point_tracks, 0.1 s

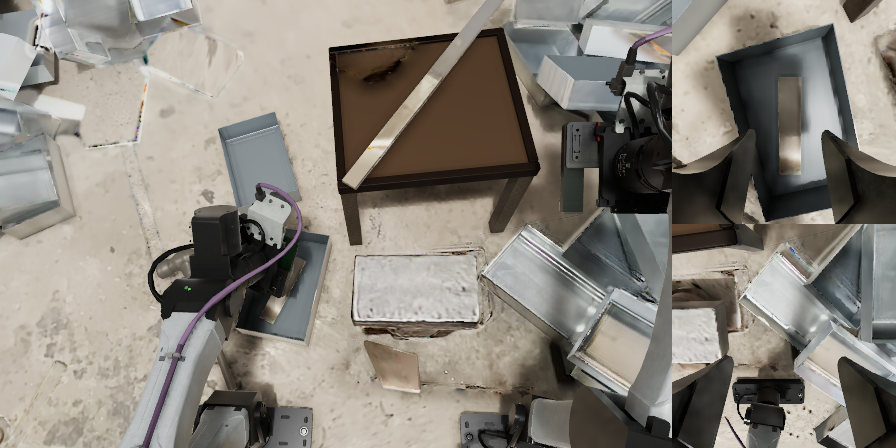R 331 -30 603, 11 -5 99, 99 1 -11, 87. L -104 65 828, 36 -25 90, 89 39 -24, 55. Camera 884, -10 -41 -91
0: (654.4, 199.9, 0.484)
1: (557.5, 200.0, 0.609)
2: (648.3, 200.5, 0.597)
10: (236.9, 288.1, 0.720)
11: (293.9, 271.1, 0.819)
12: (256.2, 253.1, 0.837)

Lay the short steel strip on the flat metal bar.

0: (654.4, 200.0, 0.484)
1: (557.5, 200.1, 0.609)
2: (648.3, 200.5, 0.597)
10: (235.9, 293.1, 0.732)
11: (292.8, 275.8, 0.830)
12: (255.8, 257.8, 0.849)
